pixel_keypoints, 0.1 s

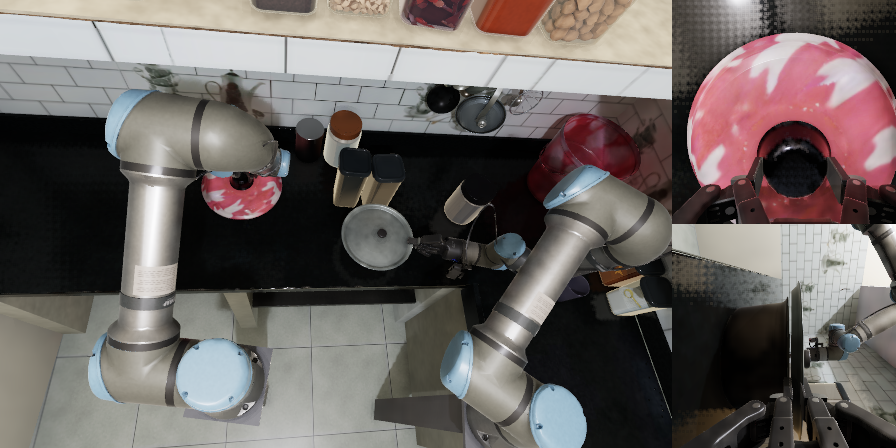R 248 59 1221, -98 -17 -1, 9 -45 -89, 11. L -332 -166 1288, -13 43 89, -95 -31 1, 66. Camera 1173, 13 -44 -89

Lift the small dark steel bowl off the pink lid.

R609536502573528498574525506 L402399500399427500412432500
